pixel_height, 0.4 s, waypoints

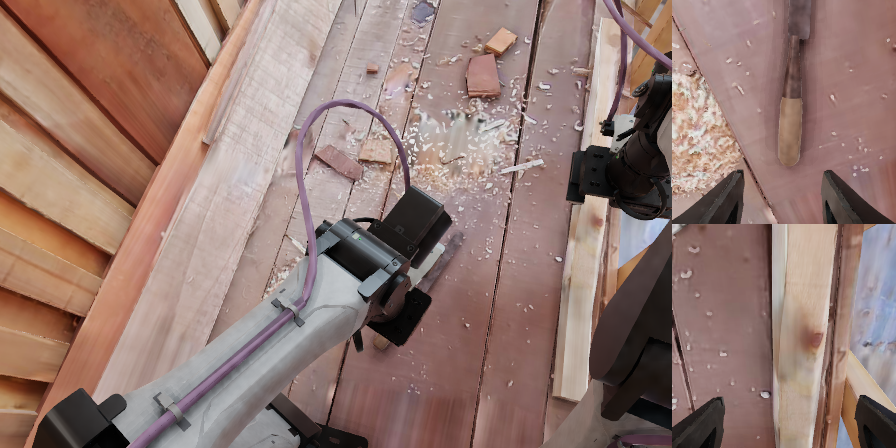R 287 625 289, 2 100 9, 96 0 -28, 67. L -13 624 149, 7 99 8, 81 -1 -59, 39. Camera 723, -12 91 40, 99 13 0

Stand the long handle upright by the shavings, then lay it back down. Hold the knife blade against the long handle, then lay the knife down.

R596205078495500501499 L392317078497501503499
